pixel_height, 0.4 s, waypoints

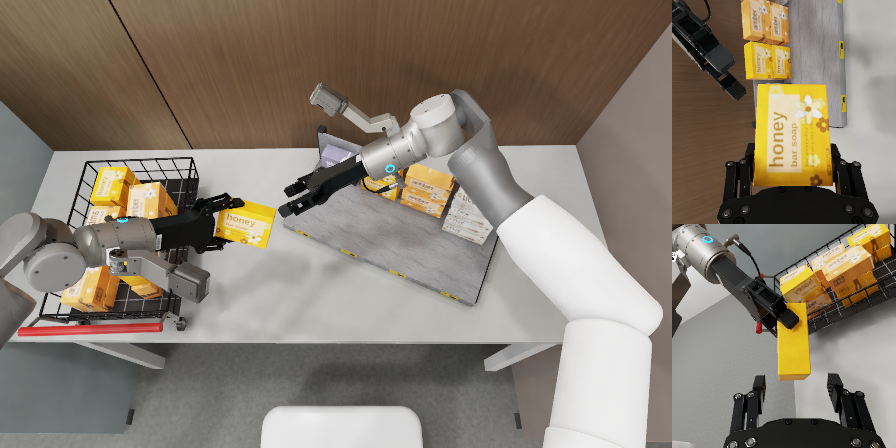R -95 580 342, -89 40 -22, 2 52 85, 58. L -193 608 319, 68 56 46, -32 80 -50, 62. Camera 879, -3 89 45, 100 3 0

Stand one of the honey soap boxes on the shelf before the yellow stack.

R261218270500500500499 L233221270500500500459
